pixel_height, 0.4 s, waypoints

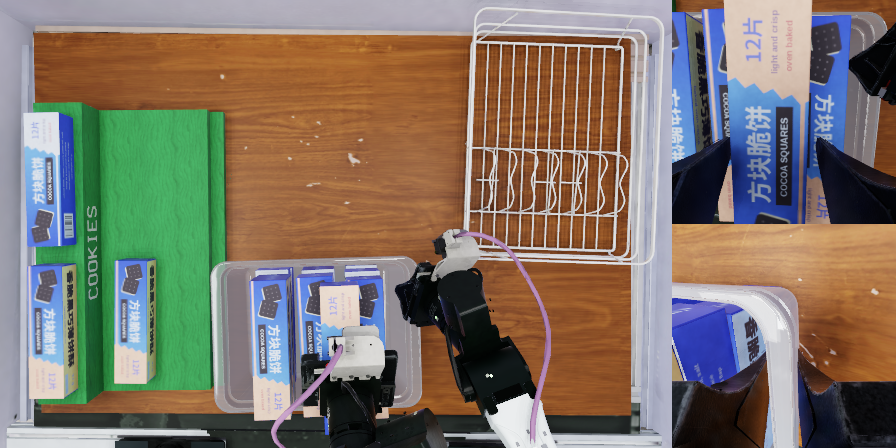R 118 870 -120, -37 81 45, 91 41 2, 17. L 12 733 -199, -7 78 62, 100 6 3, 67. Camera 971, 0 100 -2, 100 0 0

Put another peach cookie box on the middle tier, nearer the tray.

R406287101500500500483 L342351226503499496459
